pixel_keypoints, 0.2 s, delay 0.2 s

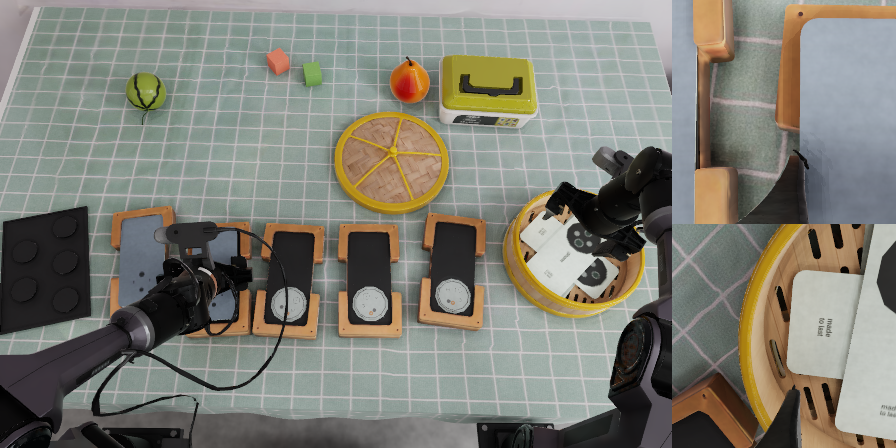R 387 10 837, -6 29 96, 78 61 -14, 89. L -206 74 870, -6 -12 99, 100 -7 5, 73. Camera 872, 1 -40 -91

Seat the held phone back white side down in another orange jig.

R789473511723475515779545503 L366592504405564503357568504
